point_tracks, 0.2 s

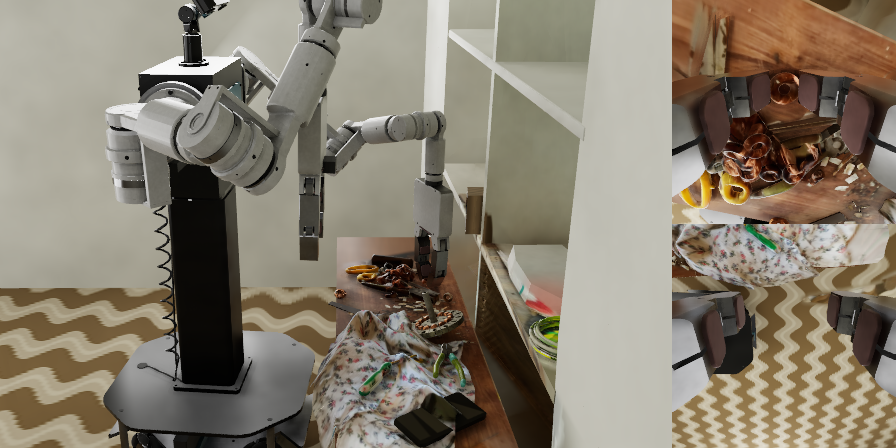R -45 36 1460, -2 94 34, -9 33 -94, 101. L 260 160 2135, 0 94 34, 32 32 -89, 28. Camera 889, 0 -94 -34
0: (312.6, 182.3, 1.420)
1: (315.8, 231.9, 1.517)
2: (308.0, 254.8, 1.404)
10: (431.4, 241.2, 2.094)
11: (433.4, 284.9, 2.114)
12: (426.0, 278.3, 2.156)

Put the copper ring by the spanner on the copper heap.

0: (312.6, 182.3, 1.420)
1: (315.8, 231.9, 1.517)
2: (308.1, 254.8, 1.404)
10: (431.7, 235.8, 2.089)
11: (433.6, 279.6, 2.109)
12: (426.3, 273.0, 2.151)
